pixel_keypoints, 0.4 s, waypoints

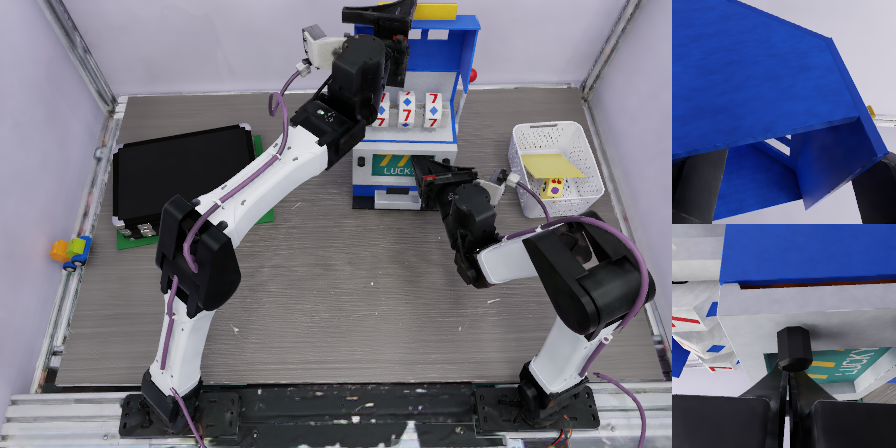R 156 -121 989, -14 -81 57, 3 57 82, 0. L 106 -312 838, 21 -83 51, -3 -53 -85, 85. Camera 970, -2 -49 -87

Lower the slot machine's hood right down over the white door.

R599479500584398500582408500 L553302502567180506561268507
